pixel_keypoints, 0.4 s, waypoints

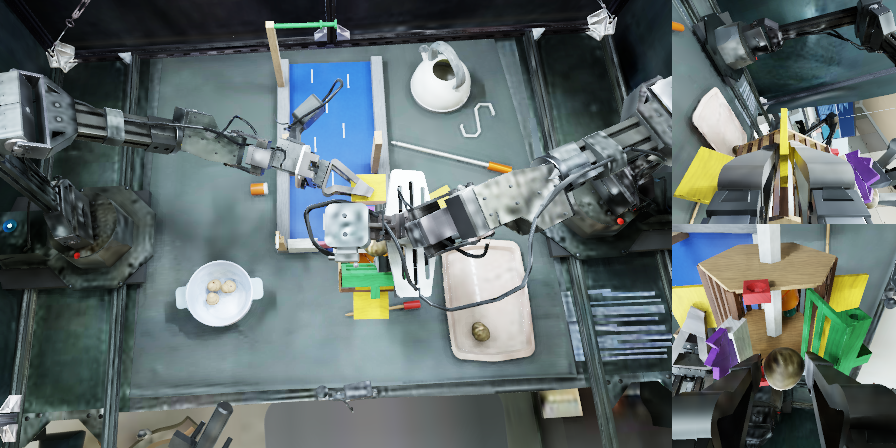R 59 30 702, -36 17 92, 2 98 -18, 31. L 46 -50 807, 96 27 -1, 0 -4 -100, 6. Camera 970, -1 -32 -95

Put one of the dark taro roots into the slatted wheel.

R585511509538512504539555507 L456422499530452504529453497
